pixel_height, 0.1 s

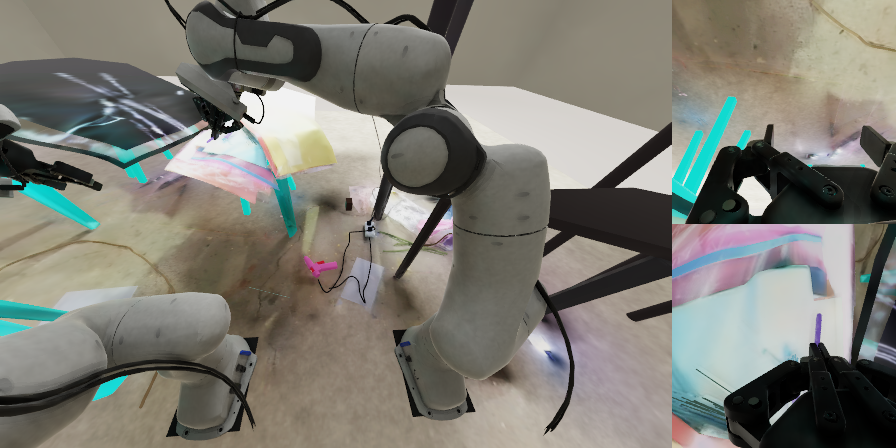R -361 239 593, -55 83 6, -83 -55 10, 3. L -672 322 421, -2 89 46, -100 -1 -3, 88. Camera 697, 2 72 69, 100 -3 0

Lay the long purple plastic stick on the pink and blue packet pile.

R215134462500498500497
